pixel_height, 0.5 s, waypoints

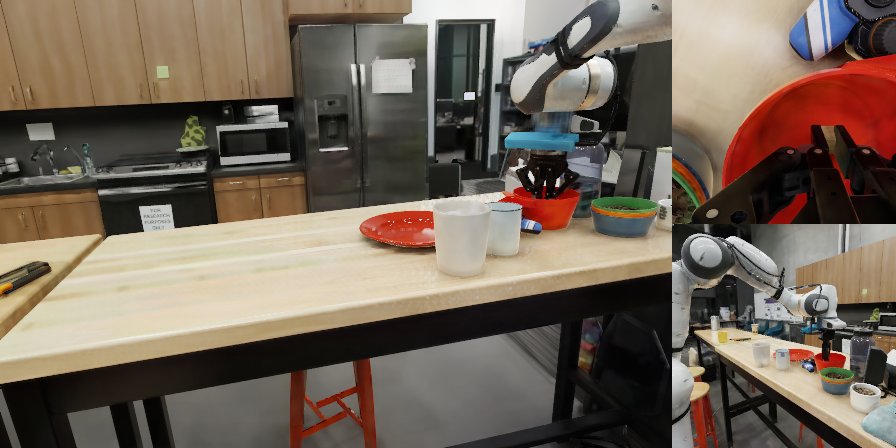R 464 258 939, -3 100 1, -69 -3 72, 13. Camera 307, -2 28 96, 100 6 0

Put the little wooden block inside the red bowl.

R541213032500504501515
